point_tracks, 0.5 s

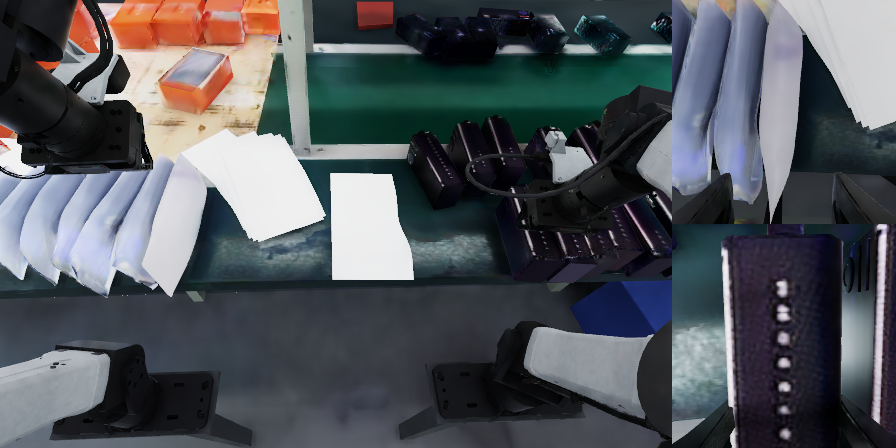R 322 -2 559, -2 30 95, 100 7 0, 46. L -264 -77 434, -6 18 98, 100 -6 7, 50. Camera 549, 2 -57 -82
0: (589.8, 194.3, 0.445)
1: (515.9, 221.3, 0.559)
2: (557.2, 224.2, 0.559)
10: (52.7, 115.7, 0.316)
11: (152.8, 160.8, 0.437)
12: (95.0, 163.4, 0.432)

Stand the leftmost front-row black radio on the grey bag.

0: (592.0, 189.9, 0.438)
1: (532.2, 217.4, 0.554)
2: (544.9, 218.2, 0.553)
10: (52.5, 115.5, 0.316)
11: (153.0, 160.7, 0.437)
12: (94.7, 163.3, 0.432)
